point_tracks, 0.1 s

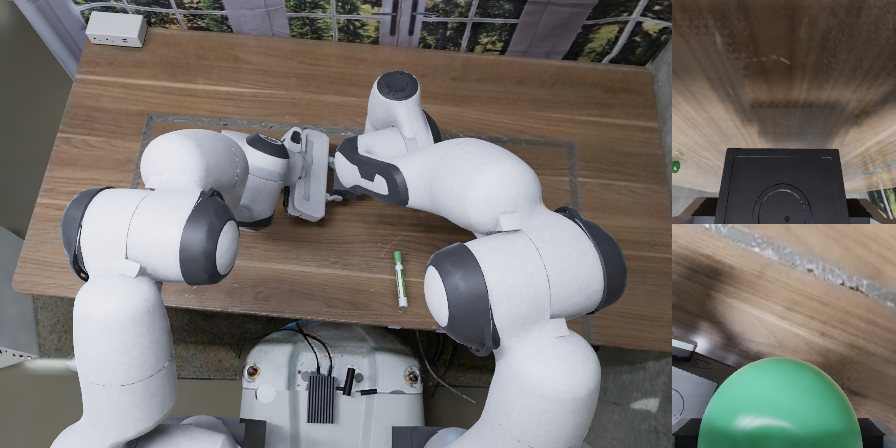R 98 -134 1162, -1 34 94, 95 -30 12, 67. L 4 -93 1211, 86 21 46, 5 -94 34, 52. Camera 1163, 1 -35 -94
0: (387.4, 133.5, 1.049)
1: (362.5, 167.0, 1.157)
2: (400.4, 155.5, 1.168)
10: (289.5, 168.5, 1.156)
11: (338.8, 167.8, 1.223)
12: (337.1, 197.5, 1.199)

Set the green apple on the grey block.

0: (359.5, 132.2, 1.020)
1: (339.9, 171.0, 1.124)
2: (372.6, 152.8, 1.141)
10: (293.4, 170.7, 1.184)
11: (342.1, 170.2, 1.248)
12: (341.0, 197.4, 1.224)
